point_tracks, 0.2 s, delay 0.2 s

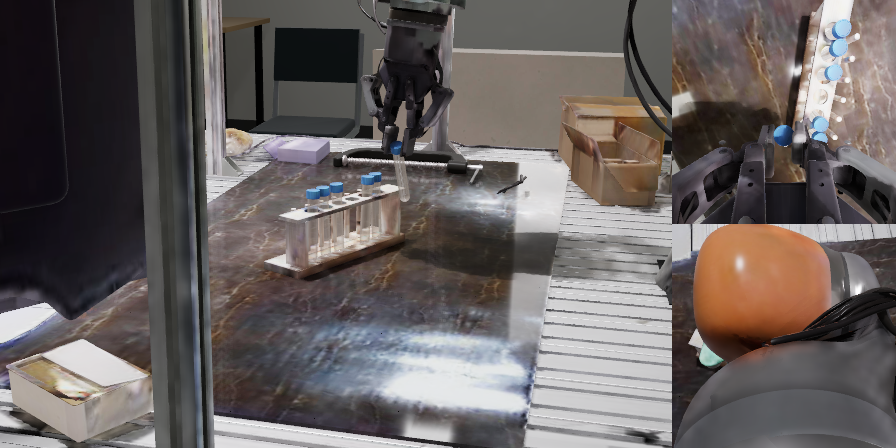R 88 -113 1362, -13 97 22, -84 -23 50, 18. Camera 434, 0 -96 -28
0: (411.1, 57.4, 1.336)
1: (410.5, 146.1, 1.352)
2: (386.7, 141.0, 1.372)

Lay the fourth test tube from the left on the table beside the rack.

0: (412.9, 73.8, 1.318)
1: (412.8, 159.3, 1.360)
2: (399.9, 156.5, 1.368)
